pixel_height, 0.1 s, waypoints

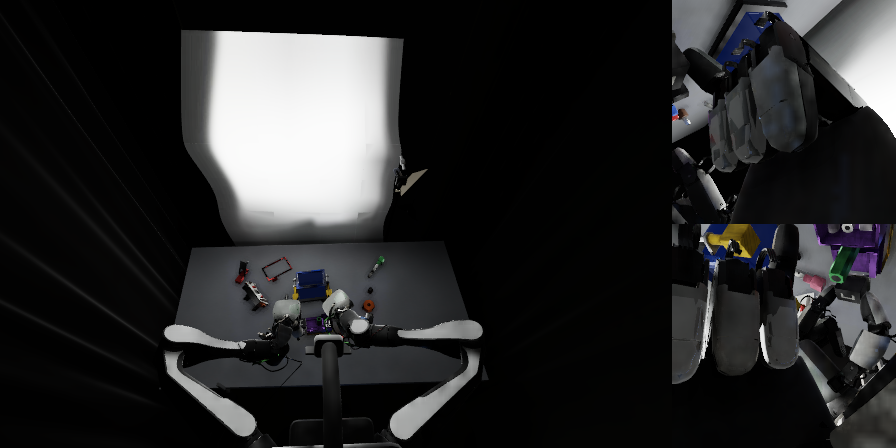R 52 1082 406, -7 99 -12, 45 -8 -89, 89, tips 25 135 75, 30 18 84, 25 75 10, 40 75 -2, 55 74 -17. L -108 1131 410, 70 71 10, -15 1 99, 32, tips 34 -102 70, 35 -43 73, 16 -73 11, 30 -72 -4, 44 -72 -18. Camera 1192, 2 79 62, 100 -3 0

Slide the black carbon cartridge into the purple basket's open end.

R343320110500500501506t500500500i500500500 L305323057500500499468t500500500
